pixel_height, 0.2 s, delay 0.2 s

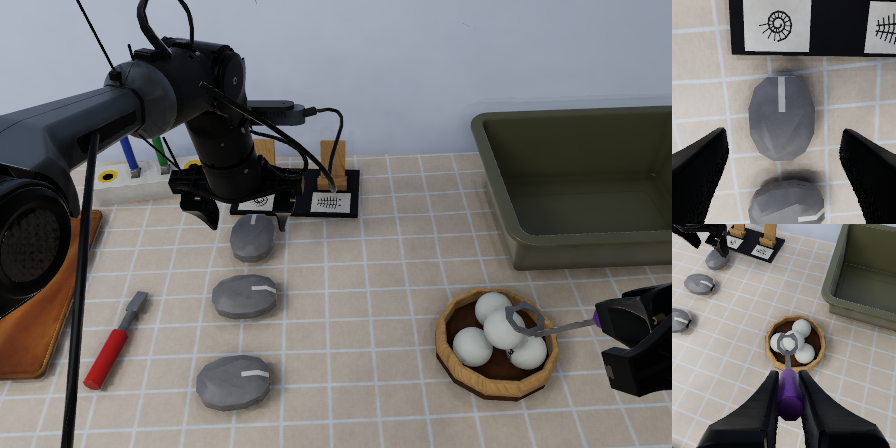R 184 302 212, -25 73 64, 93 0 37, 15. L -114 469 471, 3 98 18, 100 -2 -6, 76. Camera 525, -2 71 70, 100 2 0

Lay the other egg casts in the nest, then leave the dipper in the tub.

R606368173498495498485 L249218056500500500501
